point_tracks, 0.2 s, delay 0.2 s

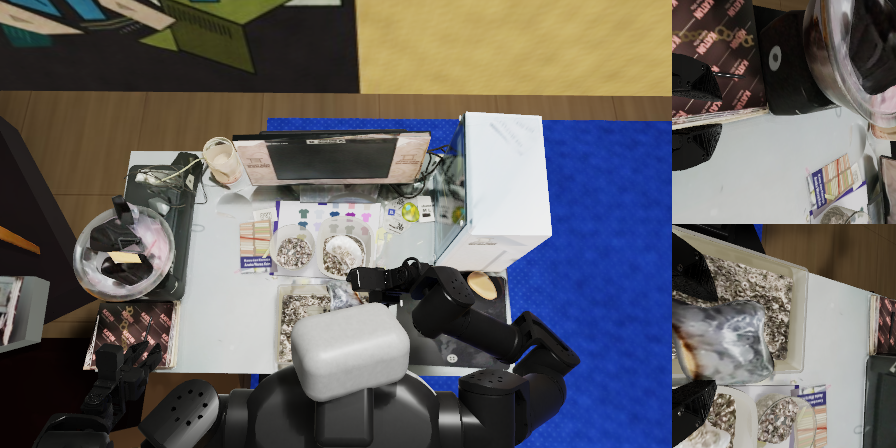R 30 190 1222, -58 30 76, -8 -95 32, 75. L -465 307 1210, 9 -36 93, 99 14 -5, 22. Camera 1381, 0 -32 -95
0: (378.2, 289.4, 1.131)
1: (349.2, 317.4, 1.207)
2: (346.0, 280.3, 1.237)
10: (128.0, 376.9, 1.098)
11: (159.6, 347.0, 1.209)
12: (143.6, 344.5, 1.211)

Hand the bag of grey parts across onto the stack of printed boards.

0: (365.6, 295.4, 1.104)
1: (336.3, 322.7, 1.179)
2: (332.6, 289.0, 1.206)
10: (127.9, 376.8, 1.098)
11: (159.7, 346.9, 1.209)
12: (143.5, 344.4, 1.211)
